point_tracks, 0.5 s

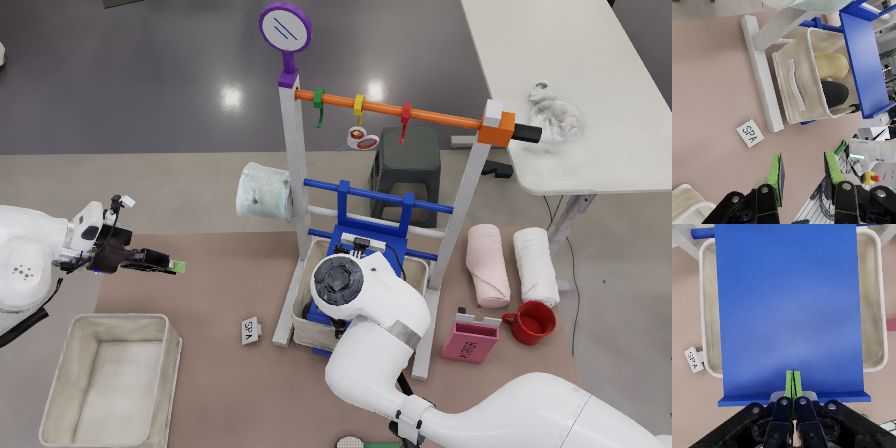R 31 160 1020, 9 24 97, 97 20 -14, 0. L -328 89 1051, 78 25 58, 62 -14 -78, 40. Camera 1233, 0 -55 -84
0: (347.9, 298.8, 0.904)
1: (346.8, 303.6, 1.021)
2: (356.7, 305.8, 1.019)
10: (115.2, 255.4, 0.982)
11: (181.1, 266.7, 1.028)
12: (170.2, 268.8, 1.075)

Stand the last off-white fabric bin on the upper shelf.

0: (347.9, 298.8, 0.904)
1: (346.8, 303.6, 1.021)
2: (356.6, 305.8, 1.019)
10: (111.8, 280.1, 0.950)
11: (175.2, 294.5, 1.020)
12: (157.5, 295.8, 1.056)
